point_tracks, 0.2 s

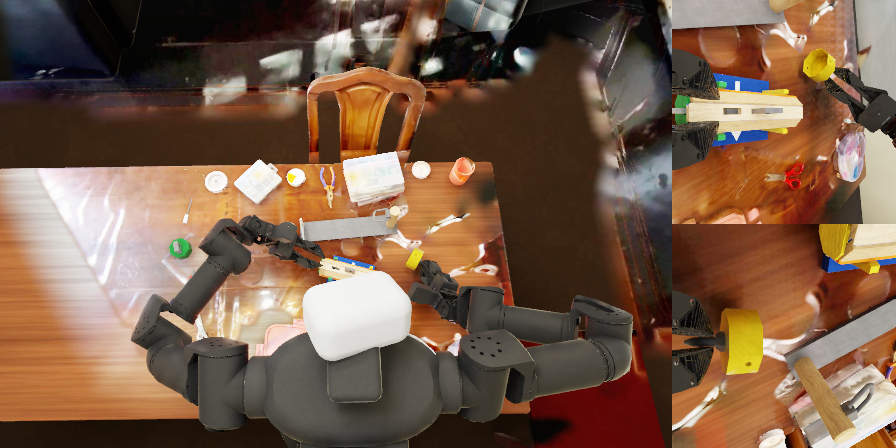R 282 130 1301, -18 -44 88, 38 -85 -35, 9. L -47 112 1238, 76 41 50, -27 90 -34, 19. Camera 1325, 0 -33 -94
0: (439.6, 286.3, 1.195)
1: (422.3, 268.3, 1.306)
2: (426.5, 260.9, 1.296)
10: (288.1, 245.5, 1.178)
11: (318.8, 266.8, 1.231)
12: (322.4, 254.8, 1.245)

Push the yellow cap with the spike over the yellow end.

0: (442.7, 281.1, 1.176)
1: (420.3, 268.7, 1.286)
2: (423.1, 263.0, 1.284)
10: (278.1, 247.4, 1.211)
11: (309.4, 267.5, 1.262)
12: (313.0, 255.4, 1.275)
